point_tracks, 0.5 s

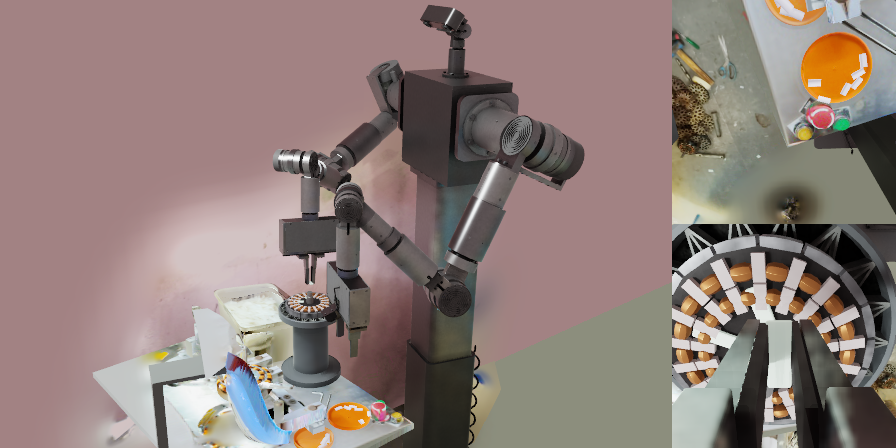R -67 140 1843, -1 97 23, 95 -6 31, 7. L 23 250 1539, -1 93 36, -32 -34 88, 80. Camera 1015, 0 -94 -34
0: (310.1, 233.2, 1.816)
1: (304.9, 279.1, 1.839)
2: (315.1, 278.2, 1.848)
10: (347.5, 290.2, 1.496)
11: (339.2, 329.7, 1.584)
12: (354.6, 352.4, 1.495)

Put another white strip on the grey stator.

0: (312.7, 240.8, 1.818)
1: (308.8, 286.5, 1.842)
2: (316.3, 285.8, 1.848)
10: (348.2, 290.4, 1.498)
11: (339.9, 329.8, 1.585)
12: (355.3, 352.5, 1.497)
